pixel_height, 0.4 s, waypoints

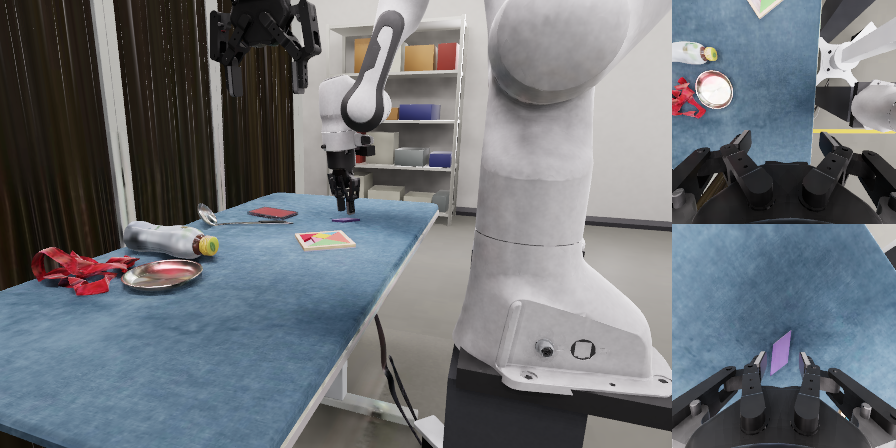R 26 242 1138, 10 99 4, 48 -1 -88, 42. L -90 -30 583, 3 100 2, 93 -2 -36, 85. Camera 284, 0 25 97, 100 0 0

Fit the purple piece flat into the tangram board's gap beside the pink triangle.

R346211029500508500499
